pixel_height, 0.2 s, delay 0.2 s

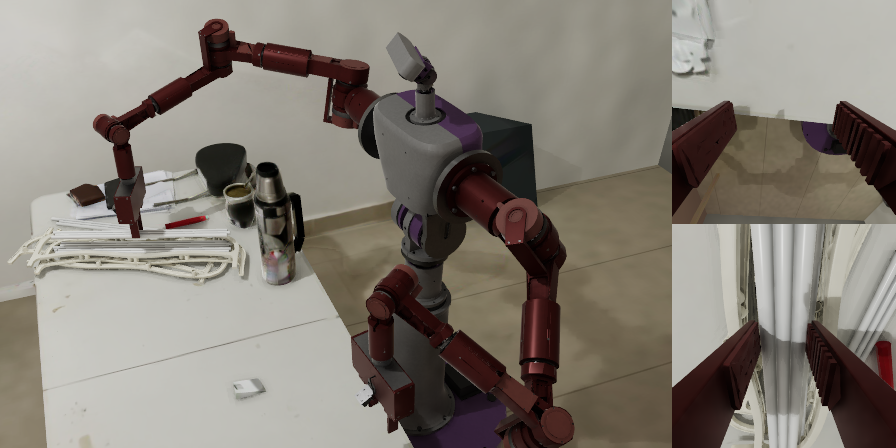R -555 1181 1698, 0 100 0, -2 0 100, 30. L 94 1150 1011, 5 100 6, -47 -2 88, 66. Base. Head -20 54. Camera 1279, 0 56 83, 100 0 0

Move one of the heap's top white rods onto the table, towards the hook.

R136226111500500500498 L383413129500500500499
